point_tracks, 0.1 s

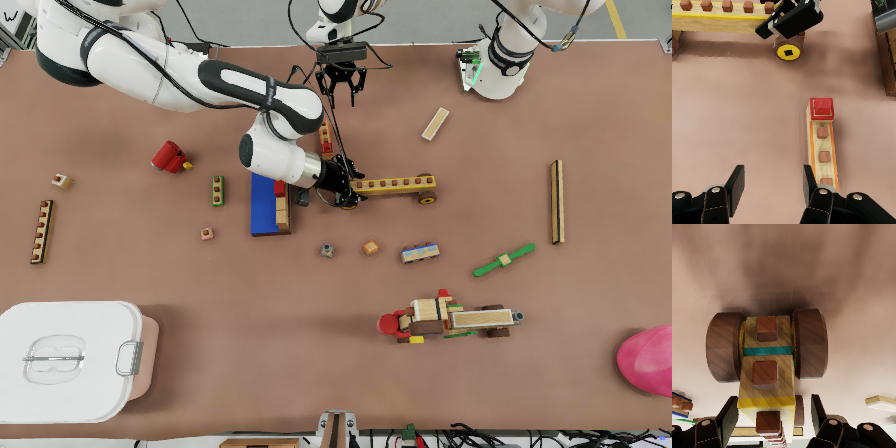R 74 -101 965, 76 16 63, -7 -94 32, 65. L 20 -345 1001, 8 77 63, -99 11 -1, 53. Camera 933, -2 -35 -94
0: (329.4, 176.8, 0.889)
1: (364.1, 201.7, 0.951)
2: (361.4, 173.8, 0.978)
10: (339.9, 59.2, 0.925)
11: (330.4, 105.3, 1.000)
12: (355.4, 102.5, 1.001)

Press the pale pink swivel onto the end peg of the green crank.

0: (330.0, 172.4, 0.869)
1: (365.5, 198.1, 0.931)
2: (362.5, 169.5, 0.958)
10: (339.9, 59.2, 0.925)
11: (330.5, 105.2, 1.000)
12: (355.4, 102.5, 1.001)
